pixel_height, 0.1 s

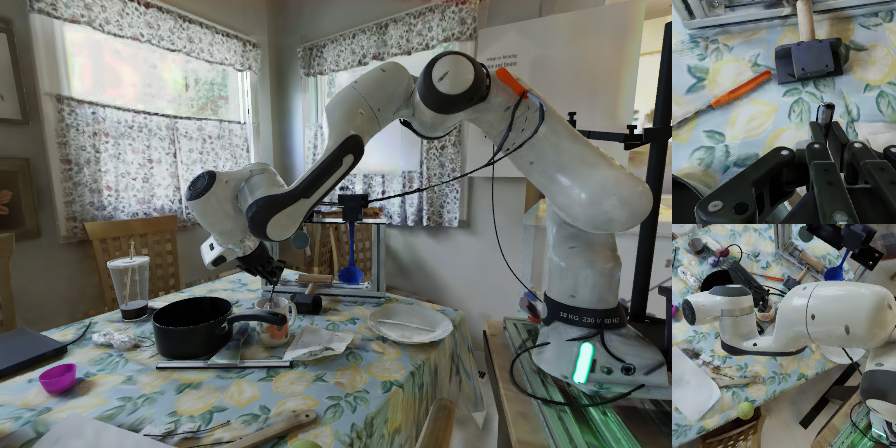R -168 271 808, 22 74 64, 94 1 -34, 11. Camera 423, 0 16 99, 100 2 0

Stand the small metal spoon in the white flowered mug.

R274293118500492498489
